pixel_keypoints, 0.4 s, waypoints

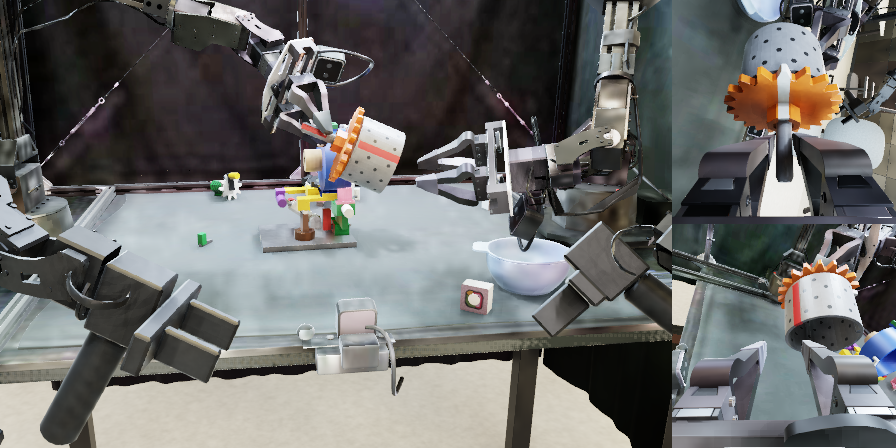R 122 -67 832, -95 12 29, 15 -65 75, 31. L -18 -121 876, 57 74 -37, 33 -61 -72, 13. Camera 369, 0 -95 -30

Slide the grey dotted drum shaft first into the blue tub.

R691402499594438501596407497 L440277496490355501486372491
